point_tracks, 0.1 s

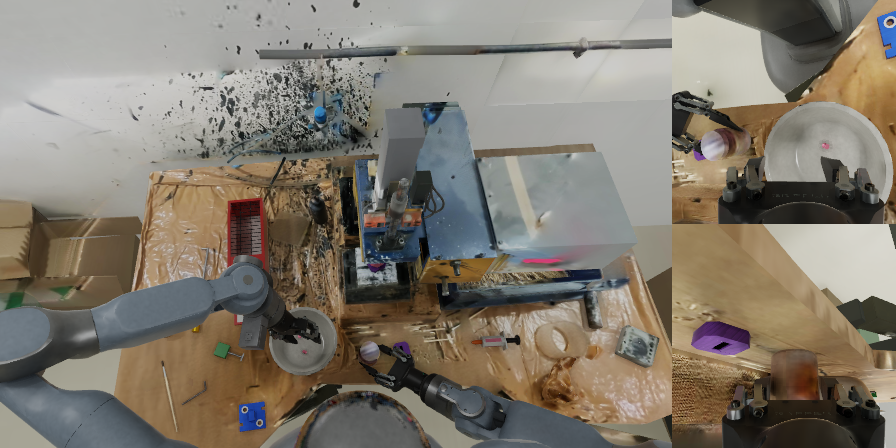R 82 331 1136, -73 -23 65, -57 72 -39, 52. L -67 278 1064, 37 53 76, -92 11 37, 62. Camera 1187, 1 -47 -88
0: (407.9, 376.2, 1.058)
1: (376.1, 343.2, 1.150)
2: (360.6, 366.9, 1.122)
10: (284.4, 323.2, 0.972)
11: (292.2, 341.8, 1.079)
12: (323.2, 341.5, 1.048)

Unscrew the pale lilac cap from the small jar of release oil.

0: (407.9, 376.2, 1.058)
1: (371.7, 349.9, 1.142)
2: (365.2, 359.9, 1.130)
10: (300.1, 325.1, 0.968)
11: (304.7, 340.1, 1.079)
12: (335.8, 346.1, 1.045)
